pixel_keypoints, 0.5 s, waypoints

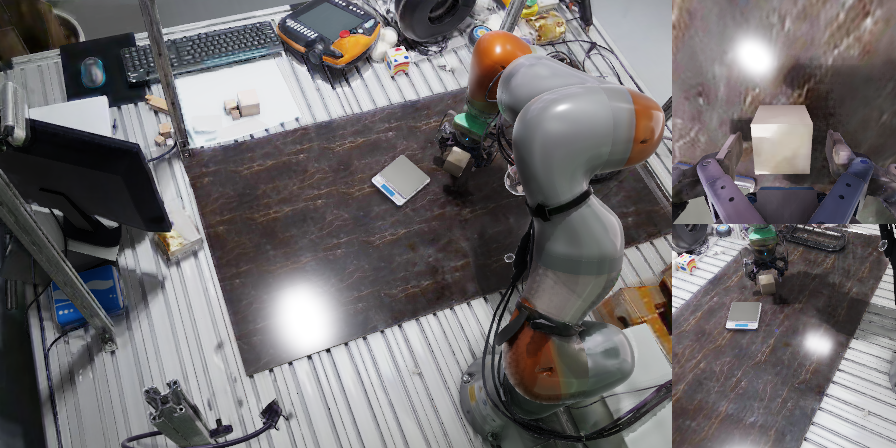R 323 -168 1575, -8 46 88, 86 47 -17, 79. Camera 1330, 8 -46 -88

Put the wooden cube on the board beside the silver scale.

R641338456609367460646395459
